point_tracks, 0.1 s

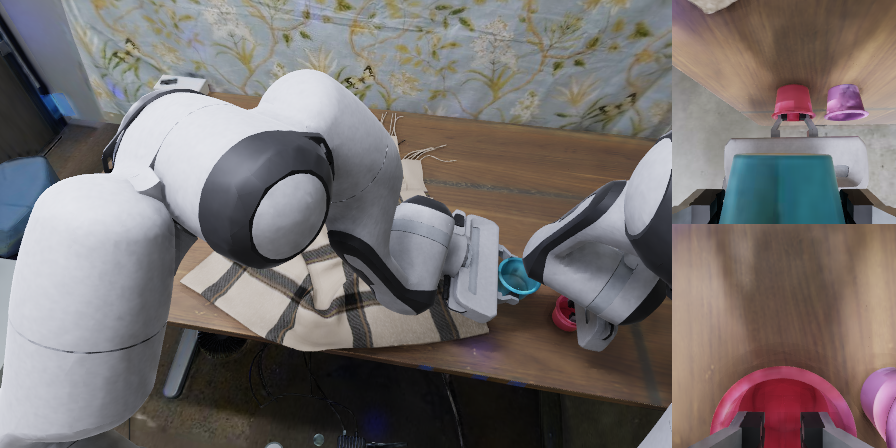R 462 167 832, 0 62 79, 25 -76 60, 20. L 317 99 776, 94 34 7, 24 -77 59, 65. Camera 807, 0 -60 -80
0: (605.1, 278.0, 0.738)
1: (575.6, 319.4, 0.820)
2: (573.9, 301.2, 0.844)
10: (450.5, 256.2, 0.769)
11: (511.8, 259.4, 0.801)
12: (511.6, 299.4, 0.752)

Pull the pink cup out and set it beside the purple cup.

0: (607.6, 277.7, 0.736)
1: (577.6, 325.7, 0.811)
2: (574.7, 293.0, 0.852)
10: (450.4, 256.3, 0.769)
11: (511.6, 260.3, 0.800)
12: (511.5, 298.2, 0.753)
